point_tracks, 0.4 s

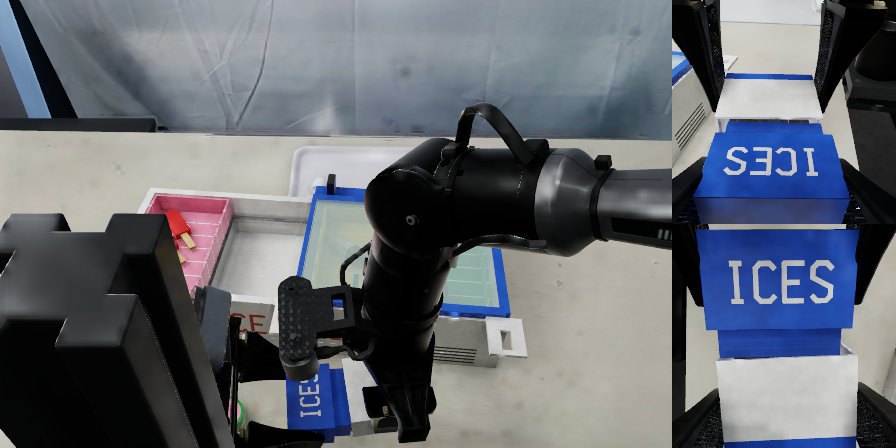R 37 143 527, -9 72 69, -12 -69 71, 63. L -27 160 529, 95 16 27, 9 68 -73, 63. Camera 592, 0 -75 -66
0: (401.1, 299.8, 0.445)
1: (387.2, 430.2, 0.498)
2: (370.7, 346.6, 0.557)
10: (166.1, 393.2, 0.497)
11: (307.8, 449.2, 0.499)
12: (302.7, 364.3, 0.560)

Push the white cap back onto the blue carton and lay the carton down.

0: (414.7, 304.1, 0.445)
1: (381.9, 411.7, 0.511)
2: (375.0, 369.2, 0.541)
10: (168.3, 390.0, 0.497)
11: (309.7, 421.3, 0.512)
12: (306.7, 377.8, 0.543)
